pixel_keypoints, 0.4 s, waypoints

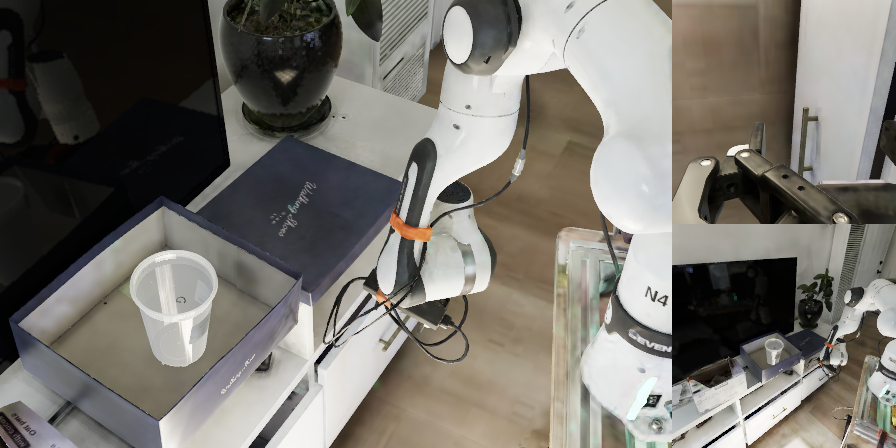R 114 173 1534, -18 66 73, -86 -47 21, 84. Camera 1490, 0 -73 -68

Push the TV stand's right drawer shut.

R583578494595660492543616496
